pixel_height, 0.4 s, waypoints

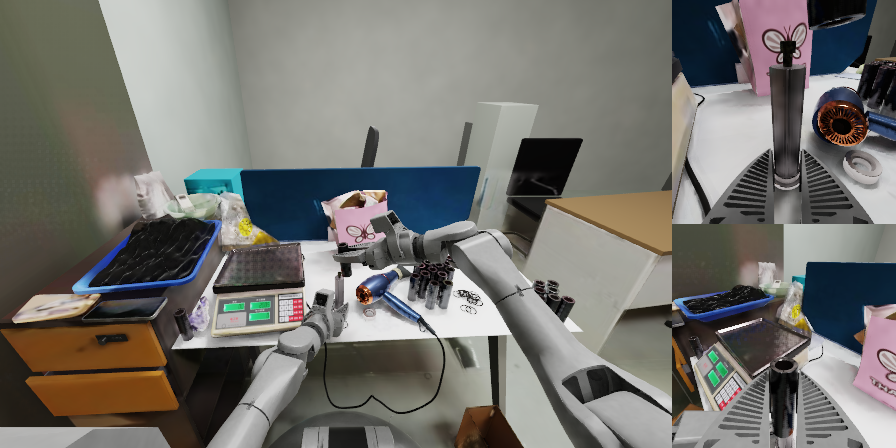R 15 434 657, -72 43 54, 60 0 80, 35. L 10 638 668, 31 41 86, 94 0 -33, 35. Base. Camera 658, 0 46 89, 100 0 0

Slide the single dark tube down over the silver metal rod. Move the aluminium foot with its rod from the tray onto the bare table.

R337252225500500498486 L340305020500500500489 B500500500
